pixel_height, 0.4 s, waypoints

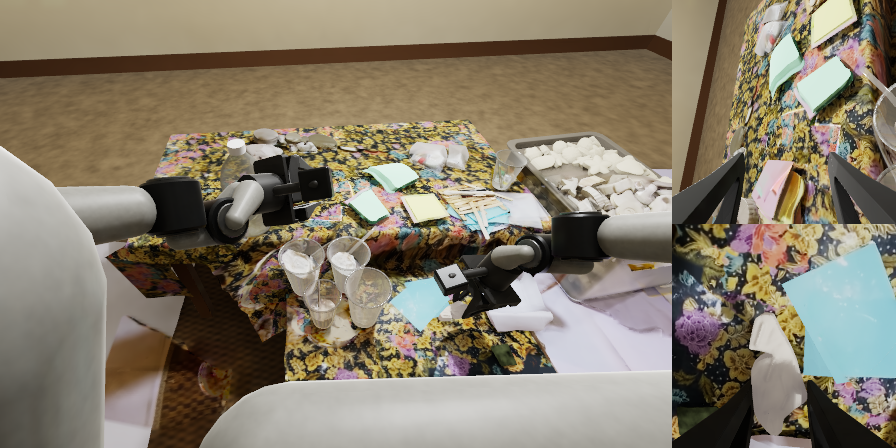R 246 558 321, -28 96 -7, -26 -1 97, 33. L -38 367 437, 60 45 67, 16 75 -64, 53. Base. Camera 631, 1 72 69, 100 -1 0

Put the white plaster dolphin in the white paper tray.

R496288076501491496494 L311187264500500500501 B500500500
